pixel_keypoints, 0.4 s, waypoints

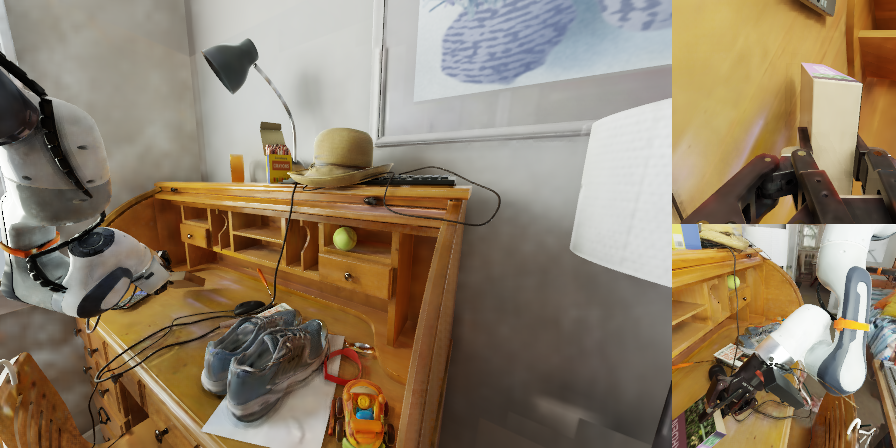R -546 177 755, -20 42 89, -11 -91 40, 29. Camera 437, 1 -98 -19

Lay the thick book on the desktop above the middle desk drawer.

R322583538339594546340585528
